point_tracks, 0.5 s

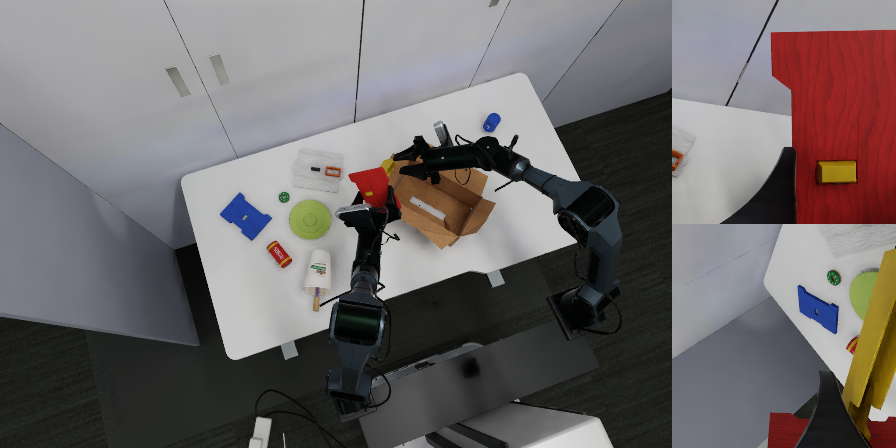R 168 -154 1258, -83 4 56, 43 67 61, 40. L 98 -74 1236, 14 -85 52, 87 -14 -47, 77. Camera 1455, 0 -28 -96
0: (446.6, 158.3, 1.191)
1: (397.5, 154.7, 1.240)
2: (405.8, 172.0, 1.276)
10: (370.1, 235.4, 1.174)
11: (392.8, 191.0, 1.214)
12: (357.7, 197.6, 1.259)

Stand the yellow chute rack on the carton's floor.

0: (447.5, 160.1, 1.207)
1: (399.5, 155.6, 1.258)
2: (407.1, 173.0, 1.292)
10: (370.1, 235.4, 1.174)
11: (385.2, 192.4, 1.223)
12: (364.9, 196.3, 1.249)
